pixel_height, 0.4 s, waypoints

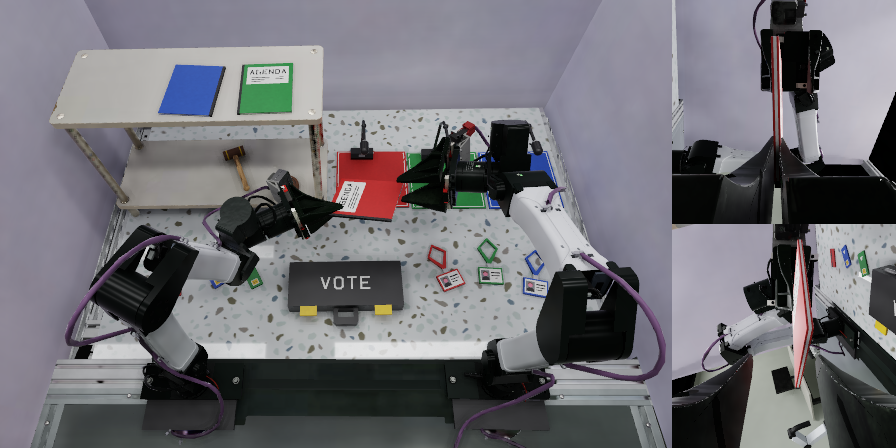R 115 700 474, -94 25 24, 21 96 -18, 50. L -16 739 458, 91 -11 40, -20 -96 21, 5. Camera 964, -2 87 50, 100 2 0

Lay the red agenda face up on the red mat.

R399188250497504498501 L335207227500500500495
